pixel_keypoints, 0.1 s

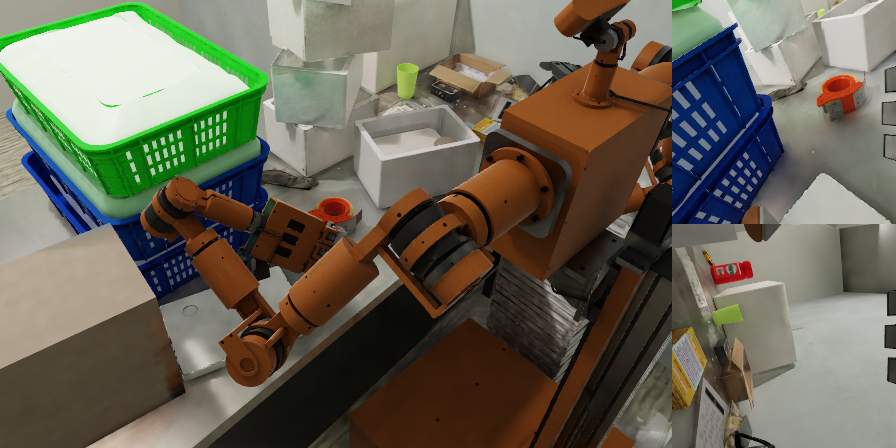R 554 -319 1605, -62 -21 76, -63 71 -32, 114, tips -129 -30 147, -226 -162 112, -203 -194 109, -175 -220 96. L -151 44 1251, -63 -21 75, 74 -45 49, 121, tips -131 37 143, -216 177 107, -191 208 105, -160 232 94. Camera 1049, 0 -75 -67

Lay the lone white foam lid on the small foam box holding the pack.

Ri499499499m499499499 L462552497454513497405552497t500502499i511492507m510492506r510491507
